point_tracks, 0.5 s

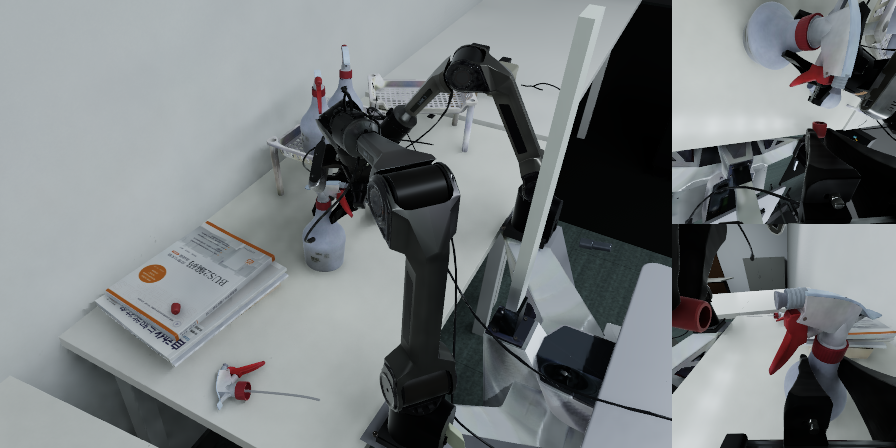R -22 -23 1185, -54 71 -45, -82 -34 45, 35. L 69 -66 1100, 26 43 86, 18 -90 40, 14. Camera 834, 0 -79 -62
0: (356.6, 173.1, 1.239)
1: (336.5, 217.3, 1.172)
2: (314.3, 208.2, 1.197)
10: (358.4, 154.5, 0.997)
11: (374.3, 180.7, 1.107)
12: (371.4, 196.8, 1.093)

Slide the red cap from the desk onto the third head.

0: (356.4, 173.2, 1.239)
1: (329.1, 214.5, 1.180)
2: (321.1, 211.2, 1.189)
10: (340.7, 148.6, 1.001)
11: (359.6, 175.5, 1.110)
12: (358.5, 188.1, 1.099)
